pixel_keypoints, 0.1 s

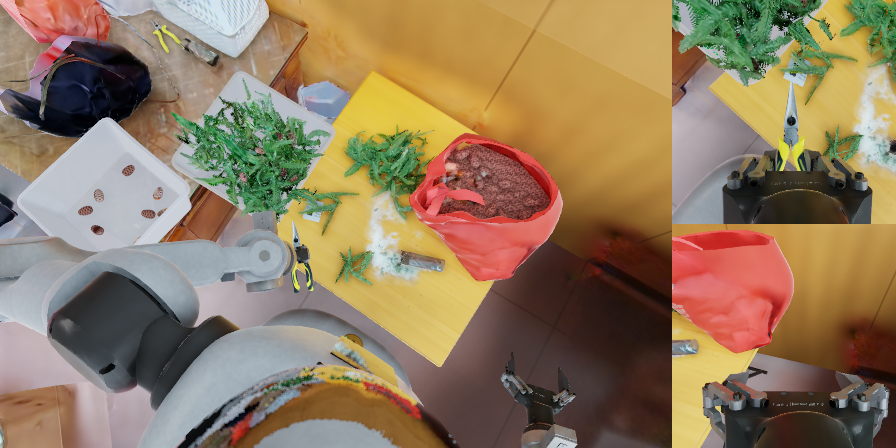R 437 297 1069, 24 -60 76, 96 28 -8, 102. L -88 75 1131, 15 5 99, 98 -17 -14, 33. Camera 1234, 0 -25 -97

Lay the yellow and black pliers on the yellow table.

L463534557473537555465543548
